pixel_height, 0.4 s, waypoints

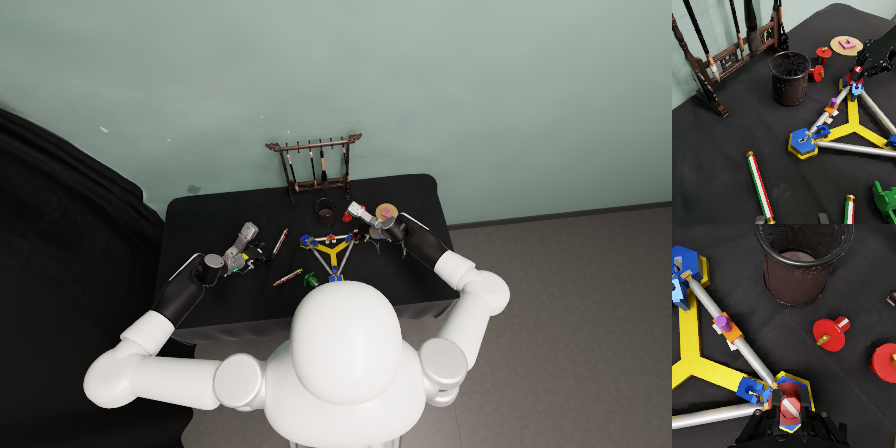R 58 1212 553, -50 79 35, 57 -1 82, 17. L -286 1115 434, 48 70 53, 74 0 -67, 52. Camera 1267, -2 90 44, 100 2 0

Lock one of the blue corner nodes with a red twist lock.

R356232055500532500483 L266250152500500500501
